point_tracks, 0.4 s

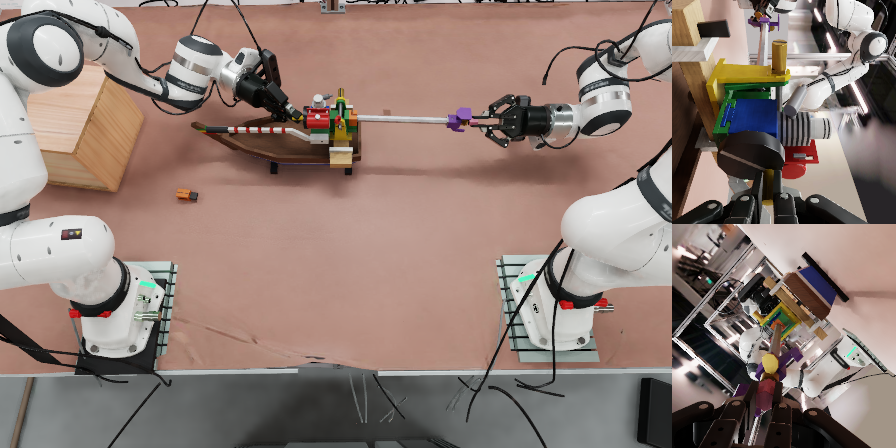R 356 -259 1029, -100 2 -5, 0 94 33, 17. L -100 -271 1024, 80 55 -26, -2 -40 -91, 12. Camera 1027, 0 -37 -93
0: (522.9, 121.4, 1.035)
1: (477.6, 114.0, 1.023)
2: (475.9, 129.1, 1.035)
10: (260.5, 94.5, 1.055)
11: (295.6, 112.3, 1.009)
12: (297.0, 120.6, 1.039)

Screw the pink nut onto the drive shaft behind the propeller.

0: (520.7, 125.5, 1.037)
1: (474.5, 117.6, 1.034)
2: (474.9, 124.6, 1.028)
10: (260.5, 94.3, 1.054)
11: (295.8, 113.8, 1.014)
12: (296.6, 118.9, 1.033)
